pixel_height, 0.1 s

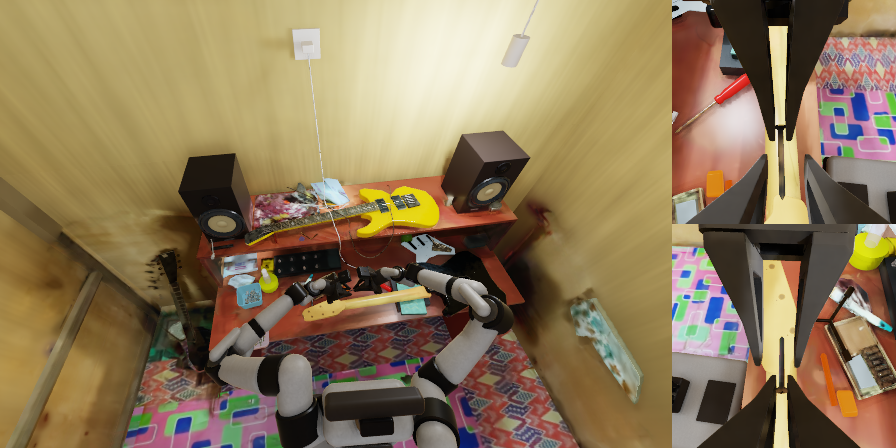R 83 992 487, -78 61 -15, -19 -1 98, 7. L 52 998 478, 79 60 13, 17 -1 -99, 23. Camera 1228, 0 77 64, 100 0 0

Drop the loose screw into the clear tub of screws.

R356289236500500500493 L348292231500500500499
